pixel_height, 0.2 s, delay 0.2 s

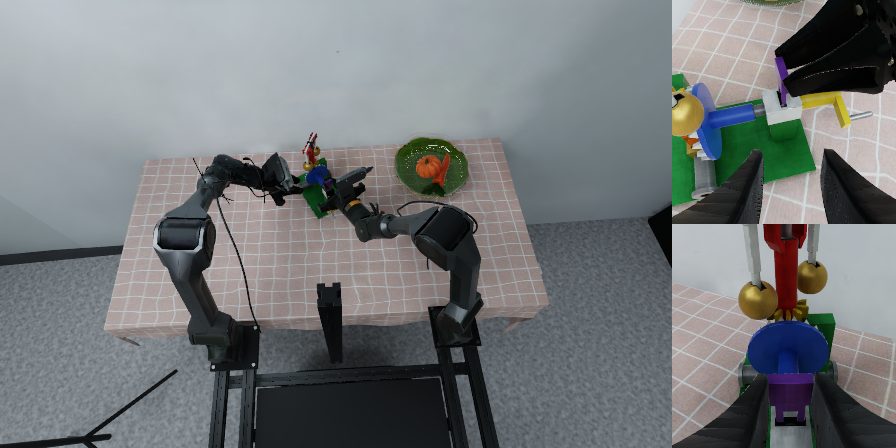R -33 878 586, -48 34 81, 86 0 51, 23. L -127 848 564, 74 64 22, 29 0 -96, 29. Camera 1011, -2 89 46, 100 2 0

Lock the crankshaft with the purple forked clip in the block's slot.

R330186131500500500495 L297186163500500500501
